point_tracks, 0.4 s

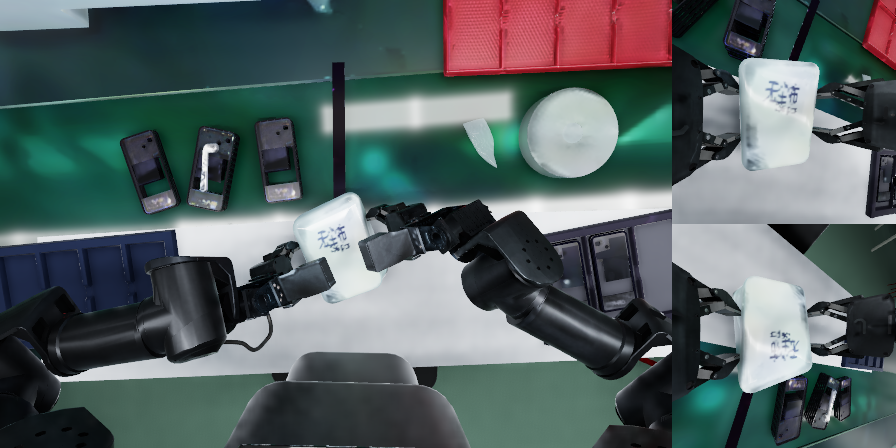R 79 19 790, -48 8 88, -31 -95 -9, 61. L -65 78 797, 38 -22 90, 36 93 7, 62. Camera 861, -5 9 -99
0: (419.5, 230.3, 0.685)
1: (384.4, 254.5, 0.793)
2: (371.4, 213.9, 0.786)
10: (268.8, 287.4, 0.689)
11: (309.7, 284.8, 0.800)
12: (293.9, 245.1, 0.794)

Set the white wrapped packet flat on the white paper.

0: (384.9, 260.8, 0.698)
1: (354.1, 282.7, 0.804)
2: (340.0, 243.7, 0.798)
10: (248.5, 311.9, 0.701)
11: (293.5, 305.7, 0.809)
12: (277.7, 266.9, 0.804)
